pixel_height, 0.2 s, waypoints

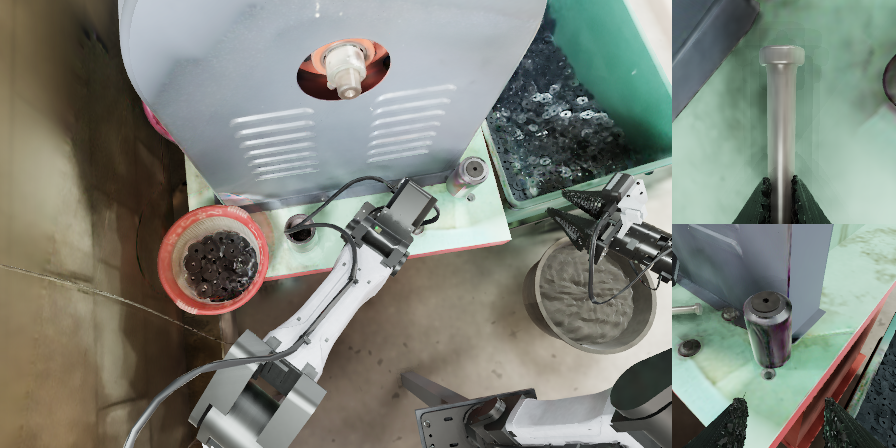R 359 653 202, -67 41 61, 68 1 74, 39. L 74 773 194, 4 92 38, 78 21 -58, 12. Camera 801, 0 97 25, 100 0 0

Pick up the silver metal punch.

R561204147500500500499 L375229018499500501513
